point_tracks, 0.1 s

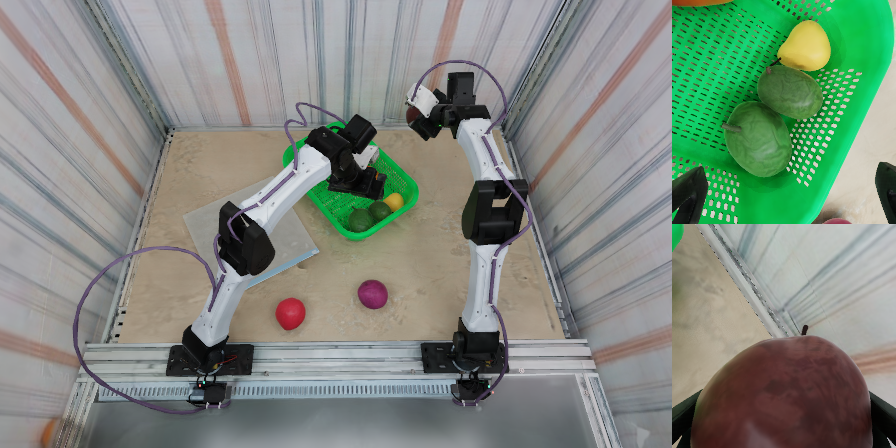R 234 -307 1057, -34 -29 90, 56 -83 -6, 75. L 71 -80 953, 38 32 87, 87 21 -45, 90. Camera 956, 0 -49 -87
0: (444.9, 115.9, 0.950)
1: (409.8, 128.8, 1.060)
2: (429.2, 100.2, 1.055)
10: (347.4, 171.4, 0.849)
11: (384.2, 196.2, 0.928)
12: (344.9, 188.8, 0.978)

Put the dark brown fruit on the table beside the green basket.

0: (456.0, 111.6, 0.946)
1: (419.4, 123.2, 1.054)
2: (437.1, 95.0, 1.047)
10: (344.1, 174.7, 0.850)
11: (378.7, 204.2, 0.928)
12: (339.6, 195.9, 0.976)
